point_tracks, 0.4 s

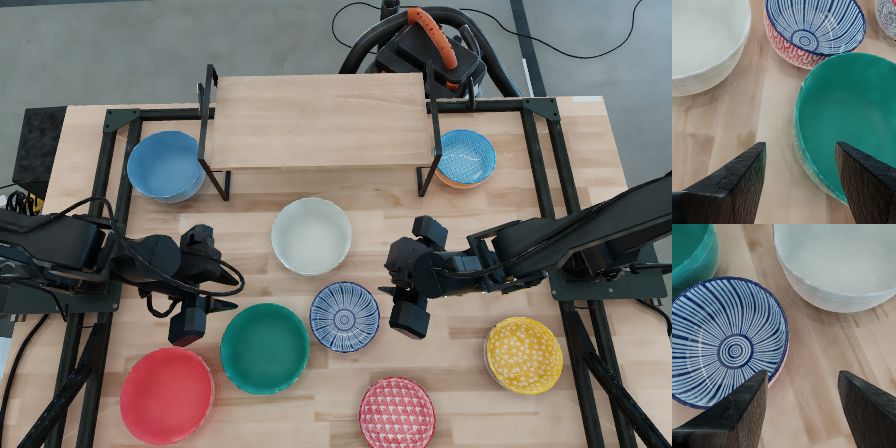R 87 91 723, -62 14 77, 29 -87 40, 38. L -174 116 711, 68 35 64, 9 83 -55, 38. Camera 829, -1 -35 -94
0: (446.6, 274.1, 0.631)
1: (383.8, 294.2, 0.712)
2: (392.1, 262.4, 0.735)
10: (162.5, 273.8, 0.634)
11: (230.0, 310.5, 0.695)
12: (231.5, 278.4, 0.727)

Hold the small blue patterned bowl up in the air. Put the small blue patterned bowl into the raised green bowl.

0: (436.6, 275.6, 0.632)
1: (377.9, 295.5, 0.717)
2: (387.1, 265.1, 0.739)
10: (167.0, 275.2, 0.633)
11: (232.2, 312.4, 0.698)
12: (233.2, 281.4, 0.729)
